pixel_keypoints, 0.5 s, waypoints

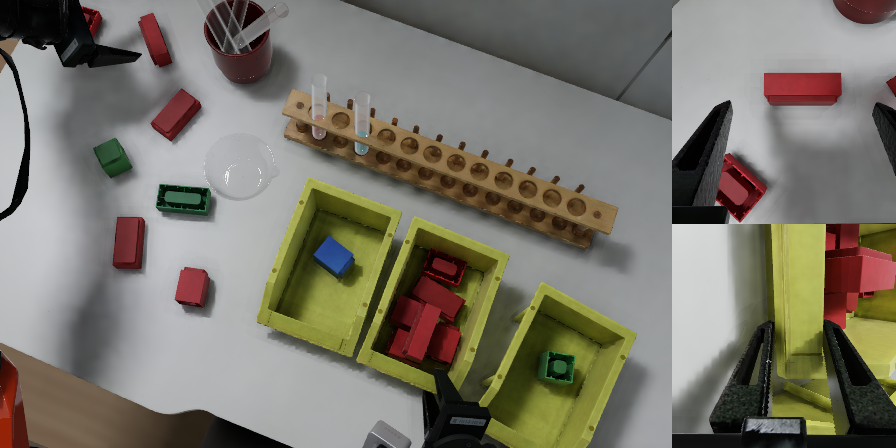R 111 185 877, -14 -60 79, 25 -79 -56, 27. L -270 -250 970, 66 -10 75, 38 90 -21, 85. Camera 937, 0 -28 -96

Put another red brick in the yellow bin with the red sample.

R626869500593758496602728504 L216190501312267512284154507
